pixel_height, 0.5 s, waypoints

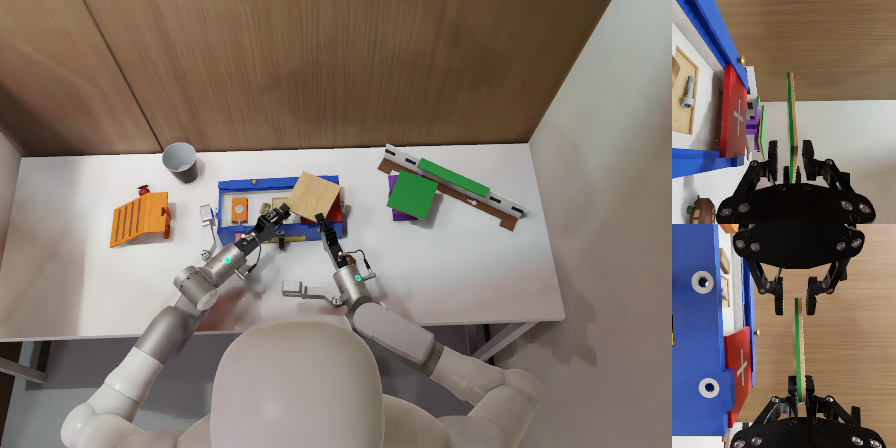R -24 1076 522, -40 1 92, 0 -100 0, 7. L -109 1080 542, 70 1 72, 1 -100 0, 23. Camera 1228, 1 90 43, 100 -1 0

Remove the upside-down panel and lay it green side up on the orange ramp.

R320220152500498500493 L288208150500500499477
